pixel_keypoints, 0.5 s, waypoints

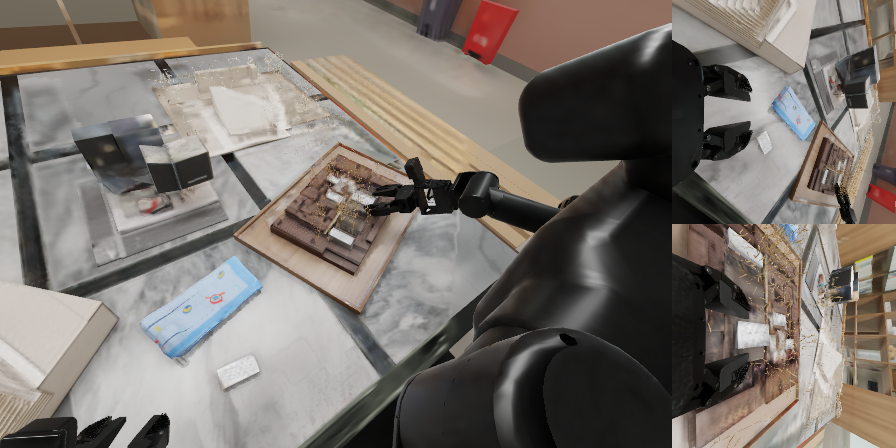R 110 -80 981, -80 -2 60, 47 -63 62, 66. L -308 307 452, -15 -3 99, 99 3 15, 40. Camera 732, 13 -64 -75

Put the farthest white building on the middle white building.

R565463501530469518533462483 L248884500325793501279797500
